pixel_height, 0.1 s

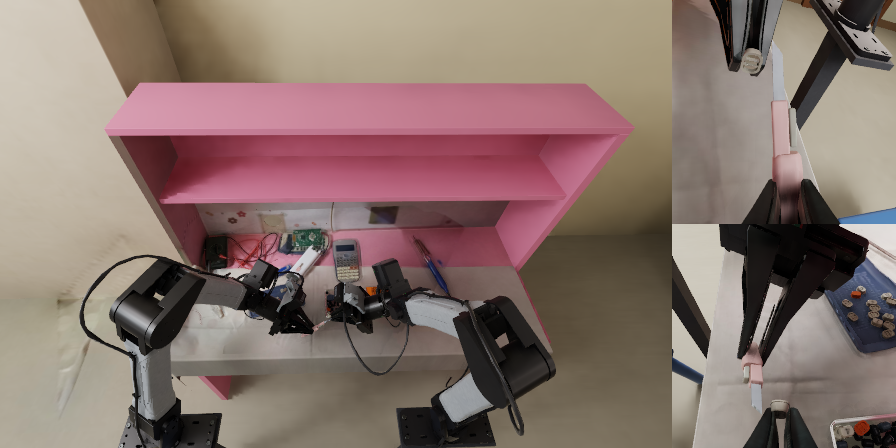R 11 782 363, -86 52 0, 1 1 100, 7. L -57 814 348, 89 33 -32, -20 -35 -92, 11. Camera 873, 1 76 65, 100 -2 0

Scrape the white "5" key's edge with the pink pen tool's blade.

R336317091500500500497 L310327062502500500489
